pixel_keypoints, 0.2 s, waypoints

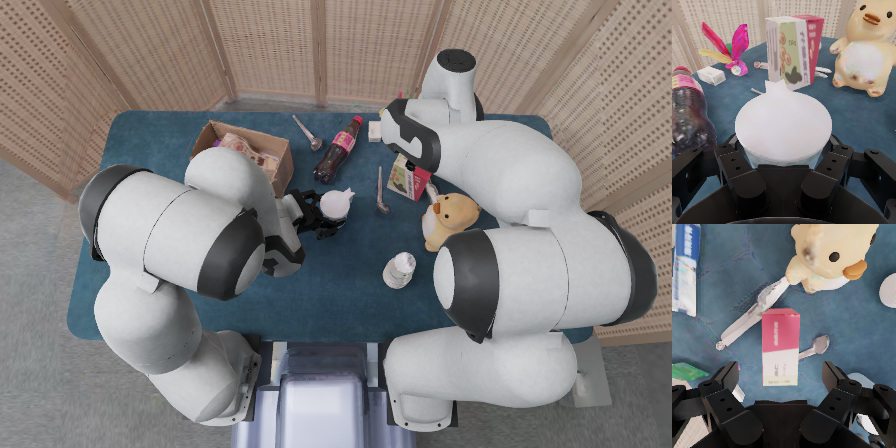R 211 -179 1002, -1 35 94, -48 82 -31, 85. L -4 -42 1082, 76 -25 60, 50 81 -30, 73. Camera 1081, 1 -35 -94

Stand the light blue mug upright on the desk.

R593356500590373500573420500 L463493500503489506493466495
